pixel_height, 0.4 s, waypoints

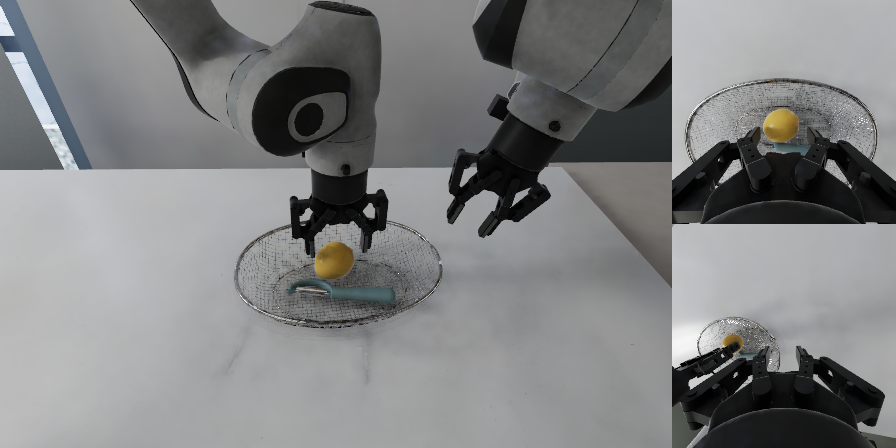R 202 355 447, -33 94 -5, 92 32 -23, 42. L 7 409 443, 0 100 1, 99 0 15, 72. Camera 481, 1 63 77, 100 -1 0

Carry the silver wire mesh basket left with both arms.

R461225118503490501499 L327224122499500497500
